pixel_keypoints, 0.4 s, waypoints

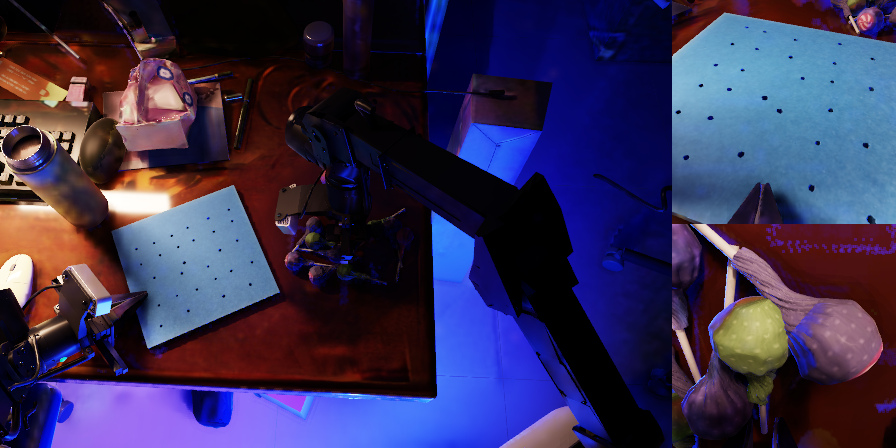R 22 27 814, 4 62 79, 8 -79 61, 12. L -278 104 776, 70 -40 59, 66 67 -33, 0. Camera 766, 0 -41 -91

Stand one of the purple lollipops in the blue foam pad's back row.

R512447502514536506515520497 L222676502310618503302603503
